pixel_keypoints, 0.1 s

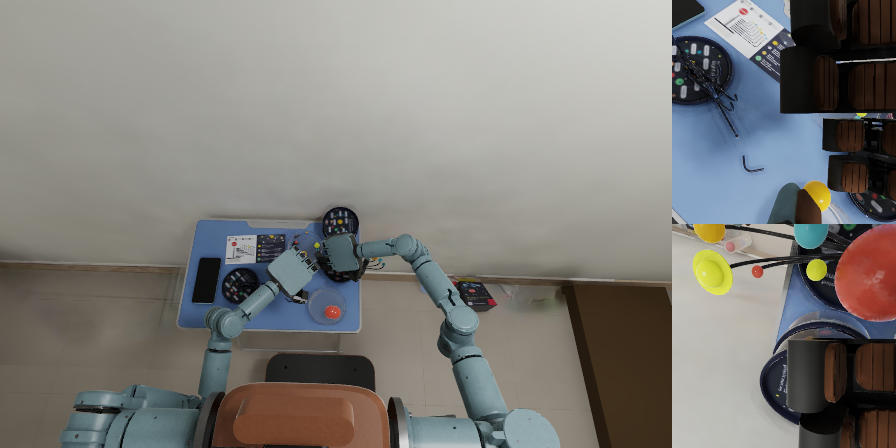R 46 104 1282, 51 -15 85, 85 25 -47, 137, tips -79 -45 123, -121 -198 98, -97 -212 92, -14 -81 61, 5 -92 53. L -112 168 1174, -31 39 87, 36 -80 49, 17, tips -72 82 100, -70 110 106, -45 114 102, -12 82 61, 8 92 53. Camera 1285, 2 -42 -91

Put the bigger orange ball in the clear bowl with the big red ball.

R495559500493536502536558498t500499500i501501501m500500500r500500500l500500500 L478576477469586477465597481t499500500i500500500m500501500r500500500
